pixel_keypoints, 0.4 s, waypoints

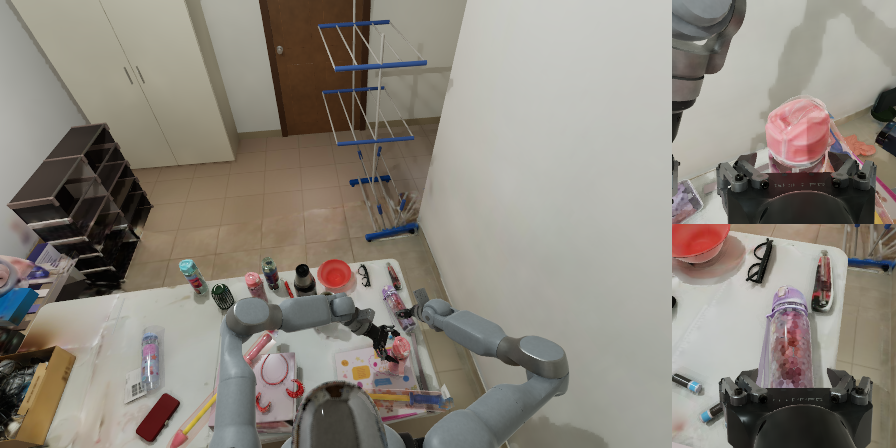R 297 373 1392, -17 22 96, 93 -28 23, 83. L 237 467 1178, 76 60 25, -34 70 -64, 87. Camera 1375, -3 -68 -73

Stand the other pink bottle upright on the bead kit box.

R579630500557635499579621501 L514644467537690471542645480
